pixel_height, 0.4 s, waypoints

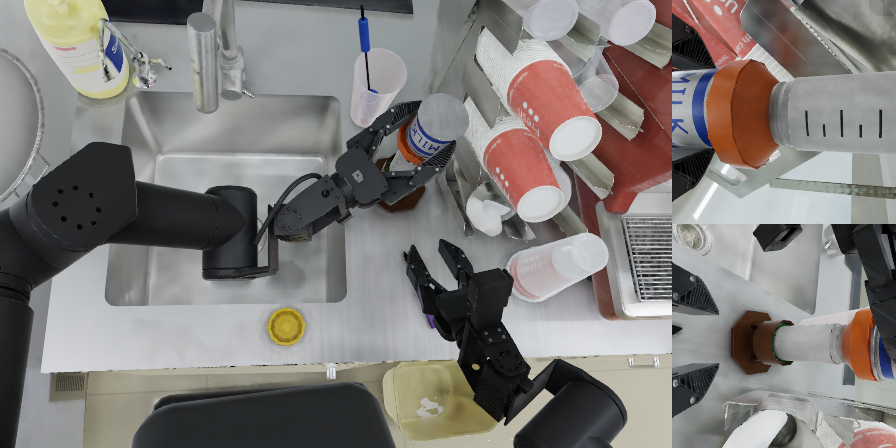R 251 791 202, -19 55 82, 97 0 23, 44. L 222 644 345, 80 -21 56, -58 -1 82, 66. Camera 1165, 12 95 29, 99 -12 0

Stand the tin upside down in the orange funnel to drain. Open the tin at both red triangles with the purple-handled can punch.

R432250374500500500501 L430129503498498499458
